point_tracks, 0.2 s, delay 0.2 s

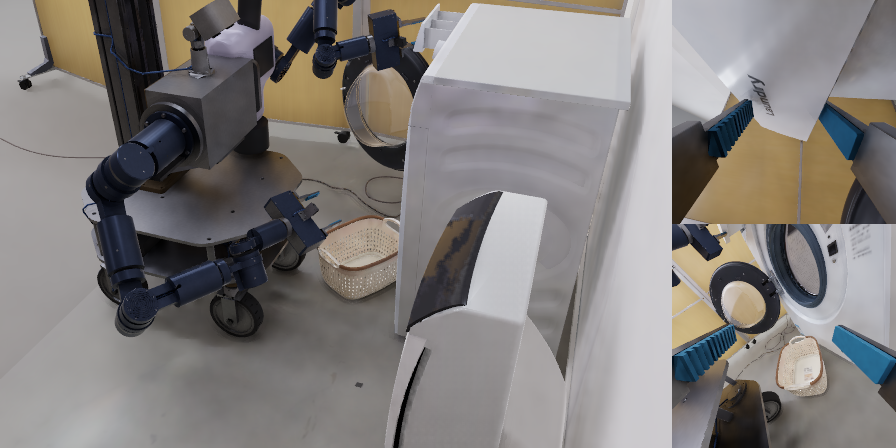R -27 -41 1786, 64 -30 71, 59 78 -20, 92. L 257 -576 1984, 95 -28 16, 13 78 61, 60. Camera 1426, 0 -83 -56
0: (295.4, 222.4, 1.701)
1: (313.6, 192.8, 1.797)
2: (338.3, 225.1, 1.774)
10: (384.8, 40.2, 1.964)
11: (423.1, 43.4, 2.008)
12: (421.7, 17.6, 1.960)

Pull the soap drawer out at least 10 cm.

0: (295.4, 222.3, 1.700)
1: (313.7, 192.8, 1.797)
2: (338.2, 224.9, 1.774)
10: (382.2, 38.8, 1.965)
11: (420.5, 40.1, 2.006)
12: (418.8, 17.0, 1.962)
